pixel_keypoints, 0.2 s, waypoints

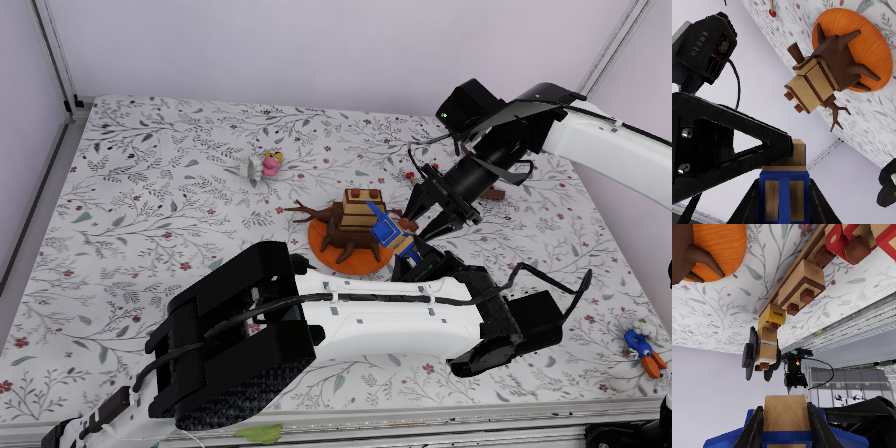R 109 14 689, -69 68 25, 55 72 -43, 31. L 104 37 651, -24 -56 79, -67 69 28, 31. Camera 699, 15 -62 -77

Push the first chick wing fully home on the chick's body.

R635430505566502502582530510 L612635506566557502586530507
